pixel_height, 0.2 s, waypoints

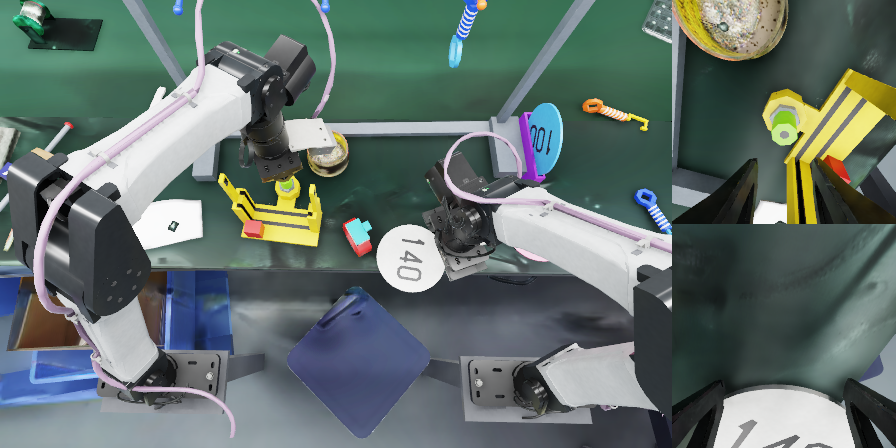R 193 701 173, -1 100 2, 32 2 -95, 75. L -106 607 295, 1 100 2, 35 1 -93, 34. Camera 715, -1 95 30, 100 2 0

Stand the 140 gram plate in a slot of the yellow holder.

R446249014498500500501 L280168107500500500501
